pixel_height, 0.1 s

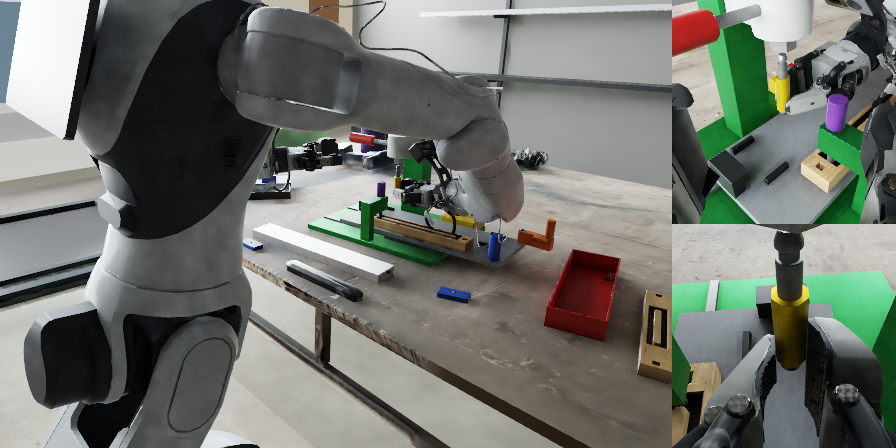R 147 348 1119, -70 14 70, 70 -1 71, 15. L 4 255 1106, 99 -8 9, 9 1 -100, 80. Camera 445, 0 36 93, 100 0 0

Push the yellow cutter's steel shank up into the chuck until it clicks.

R399192098500500501485 L338154189500500500501
